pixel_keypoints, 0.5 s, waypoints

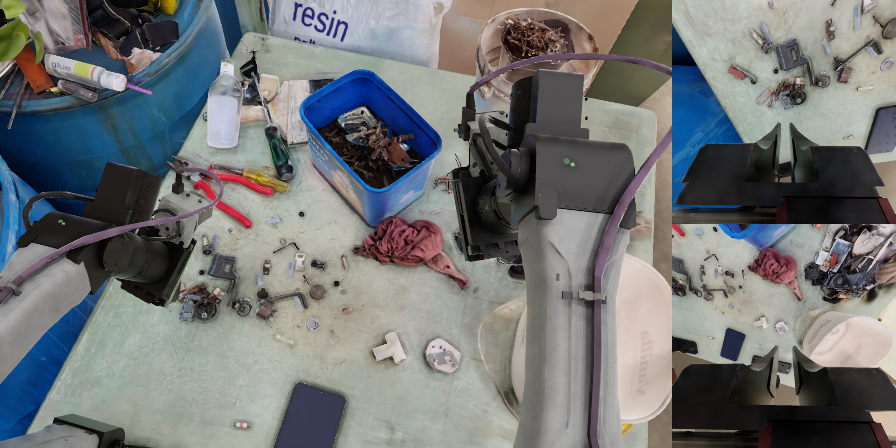R 169 27 627, -7 11 99, 99 -14 8, 22. L -244 97 775, 18 19 97, 88 41 -24, 13. Camera 815, 0 -49 -87

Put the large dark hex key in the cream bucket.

R616527592560557563589531576 L189602389259604413240597407
